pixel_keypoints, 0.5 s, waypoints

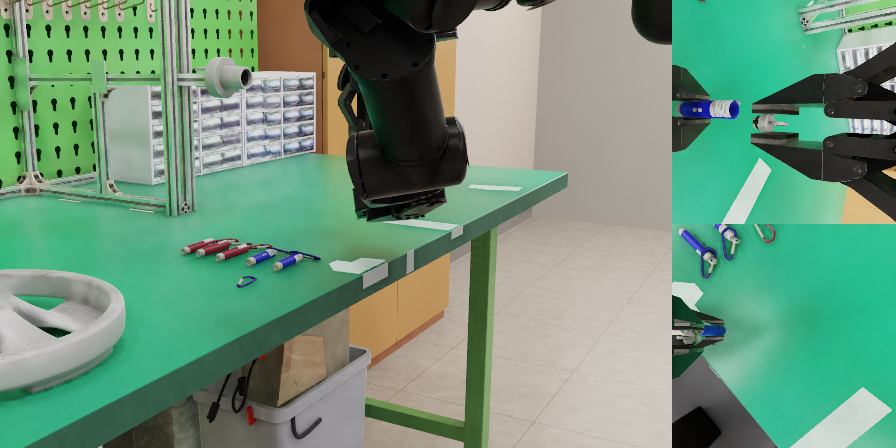R 48 -103 1189, 0 98 19, 96 -5 28, 12. L 43 -23 1193, -30 17 94, 95 -7 32, 13. Camera 297, 0 -98 -22

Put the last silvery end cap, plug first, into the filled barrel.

R528279494521403496535403494 L559451500536476498523478502
